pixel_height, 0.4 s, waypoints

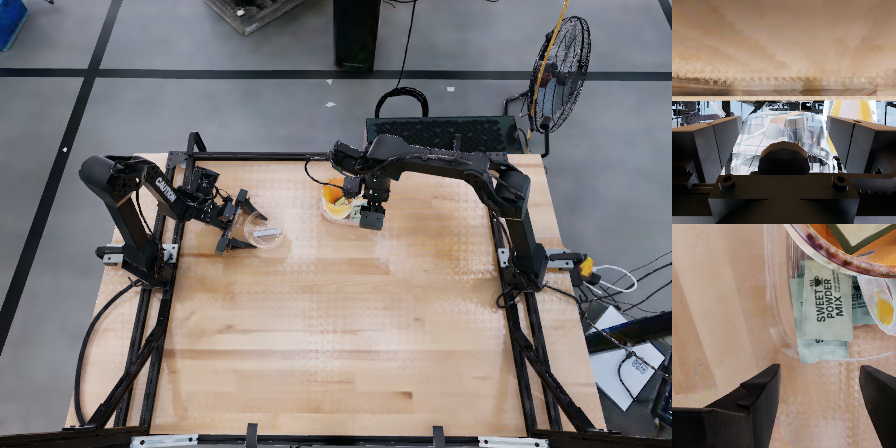R 99 932 469, 0 100 1, 17 -1 99, 41. L -204 994 426, 91 34 -24, 26 0 97, 77. Camera 1020, 0 91 41, 100 0 0

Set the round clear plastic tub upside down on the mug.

R394179091500528500499 L258232029500500500492
